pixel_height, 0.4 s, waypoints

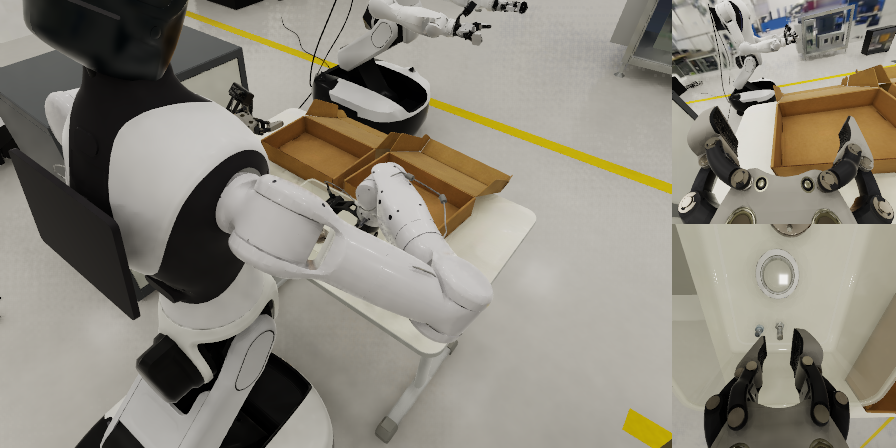R 51 822 762, -20 97 16, 61 0 79, 30. L -209 691 1214, 67 -5 74, 73 17 -66, 126. Camera 879, 0 69 72, 100 0 0

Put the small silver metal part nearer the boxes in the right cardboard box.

R356252040500500500501
